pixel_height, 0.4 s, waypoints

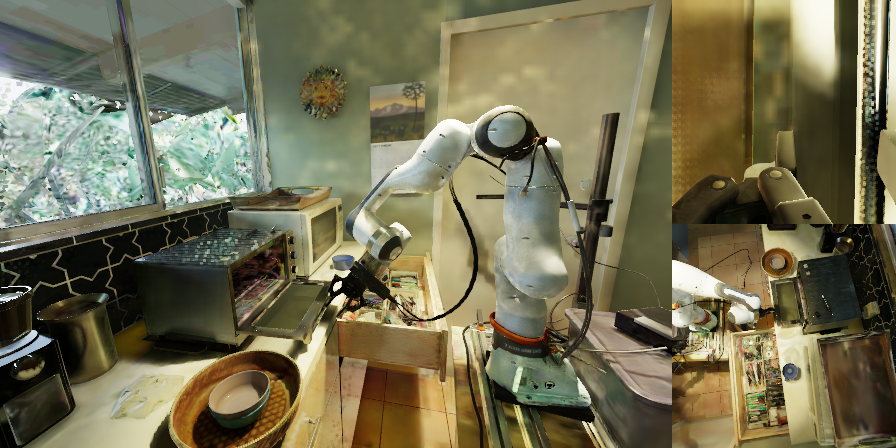R -26 460 801, -68 72 -12, -73 -66 17, 44. Camera 495, -1 21 98, 100 4 0

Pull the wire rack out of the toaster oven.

R341299073501500503501
